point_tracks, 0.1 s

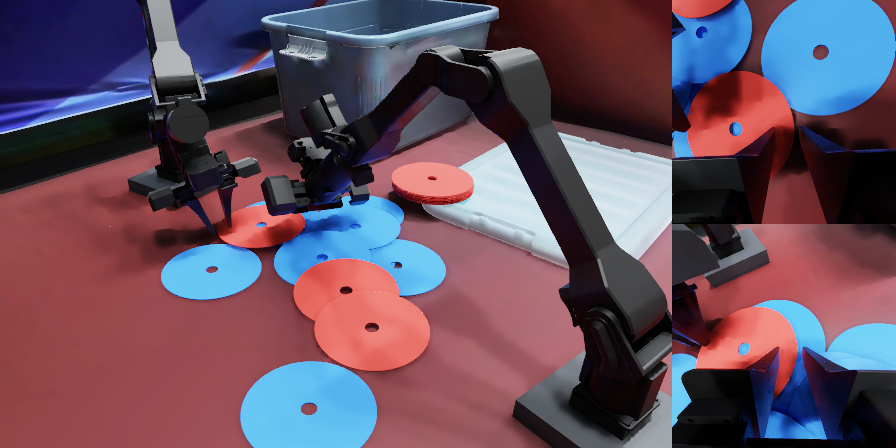R -62 -28 1006, -44 36 82, 85 -13 51, 26. L -198 0 969, 31 92 23, -89 37 -27, 26. Camera 499, 0 -87 -49
0: (330.3, 179.1, 0.908)
1: (289.5, 209.4, 0.995)
2: (312.5, 206.5, 1.018)
10: (194.0, 157.3, 0.941)
11: (206.9, 229.1, 0.962)
12: (232.4, 219.2, 0.975)

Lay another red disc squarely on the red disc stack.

0: (330.3, 181.3, 0.910)
1: (289.7, 211.4, 0.997)
2: (312.4, 208.4, 1.020)
10: (195.3, 158.8, 0.943)
11: (207.6, 230.5, 0.964)
12: (232.8, 221.0, 0.977)
